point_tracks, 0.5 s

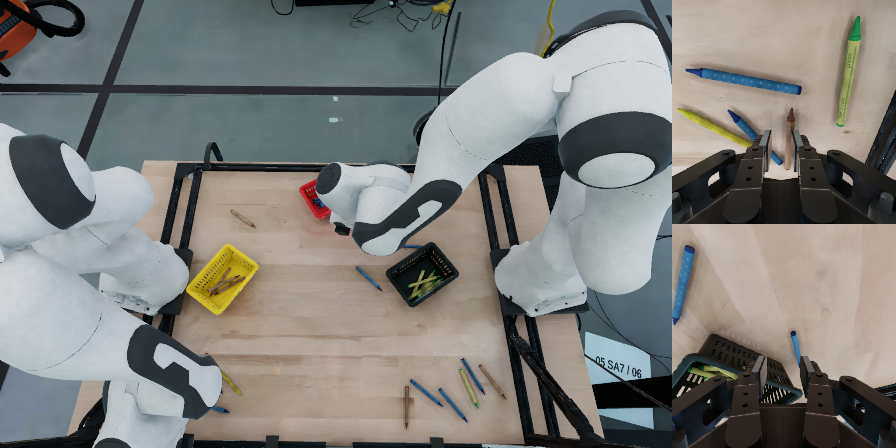R 151 40 1012, 51 39 76, 26 -92 30, 31. L -317 369 917, 5 5 100, -100 -5 5, 19. Camera 1016, -1 -44 -90
0: (374.4, 221.1, 0.921)
1: (392.6, 249.1, 1.005)
2: (396.8, 230.5, 1.020)
10: (176.5, 403.3, 0.797)
11: (191.8, 381.8, 0.918)
12: (208.1, 383.0, 0.916)

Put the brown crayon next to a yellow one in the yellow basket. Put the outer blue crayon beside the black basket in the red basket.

0: (378.0, 221.9, 0.977)
1: (402.1, 248.4, 1.048)
2: (402.6, 230.9, 1.070)
10: (173.3, 404.8, 0.802)
11: (188.5, 384.0, 0.922)
12: (204.6, 385.4, 0.920)
